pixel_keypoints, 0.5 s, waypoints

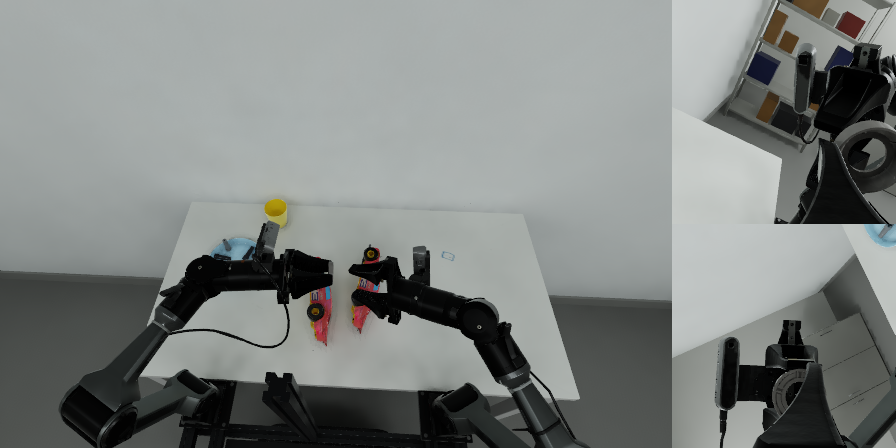R 44 112 684, -85 -16 50, 14 86 50, 55. L -20 90 659, 100 -3 1, 2 47 -88, 37. Camera 1023, -1 -57 -82

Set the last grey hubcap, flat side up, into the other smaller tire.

R584611470521553449518607451 L425575500489583508489561493
